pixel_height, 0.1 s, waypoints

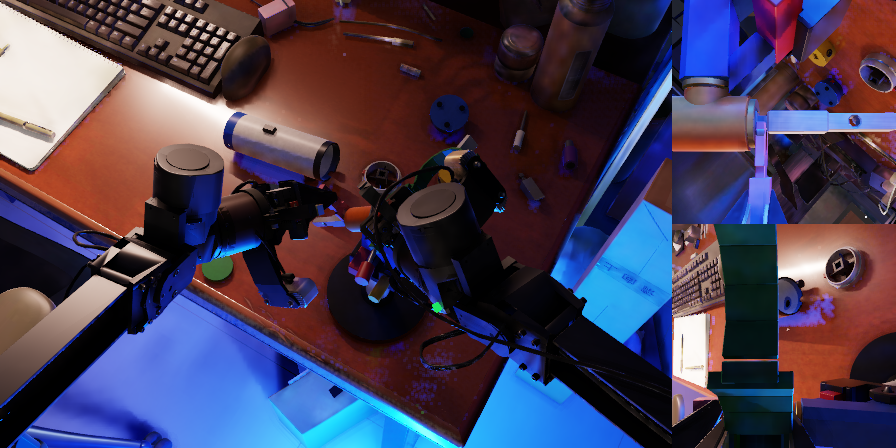R 34 674 377, -33 59 73, 60 73 -32, 28. L -33 683 407, 75 44 49, -63 69 35, 8. Camera 879, -3 88 48, 100 3 0

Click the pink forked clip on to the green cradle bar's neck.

R385221203499498501472 L331206187498502500492
